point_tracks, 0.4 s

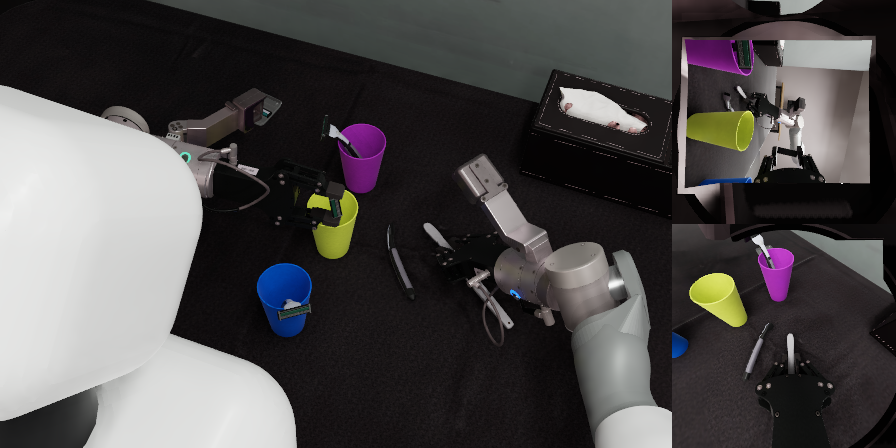R 146 33 1128, -42 -13 90, 84 -44 32, 12. L -6 -22 997, 97 24 -8, 10 -67 -74, 39. Camera 938, 0 -60 -80
0: (503.7, 265.8, 1.020)
1: (439.0, 254.9, 1.122)
2: (458.9, 243.8, 1.133)
10: (230.2, 180.0, 1.006)
11: (333.6, 186.4, 0.975)
12: (328.5, 221.7, 1.019)

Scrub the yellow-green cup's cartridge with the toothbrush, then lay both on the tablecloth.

0: (503.2, 264.1, 1.017)
1: (442.2, 252.2, 1.122)
2: (454.6, 245.4, 1.129)
10: (230.2, 180.0, 1.006)
11: (331.9, 198.4, 0.990)
12: (330.2, 210.4, 1.004)
